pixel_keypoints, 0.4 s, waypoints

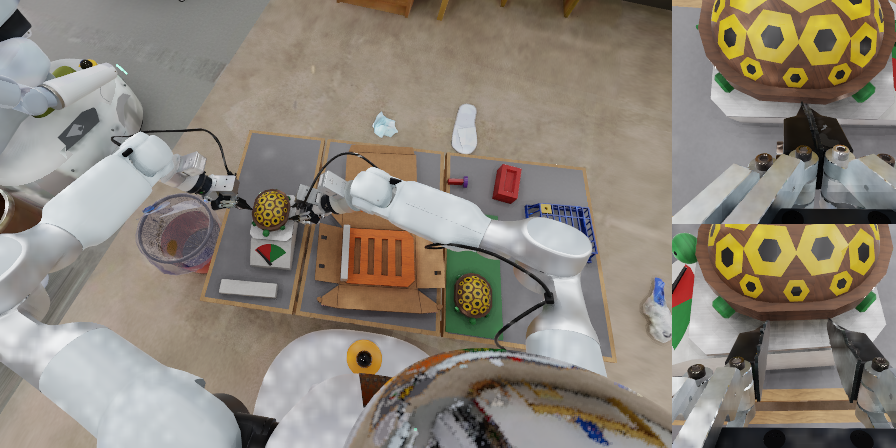R -126 -33 908, -70 14 70, 16 -92 35, 37. L -247 -44 902, 55 34 76, -9 93 -36, 0. Camera 1183, -1 -36 -93

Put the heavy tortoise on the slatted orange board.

R478472483448495481451472478 L385449494419481492421471492
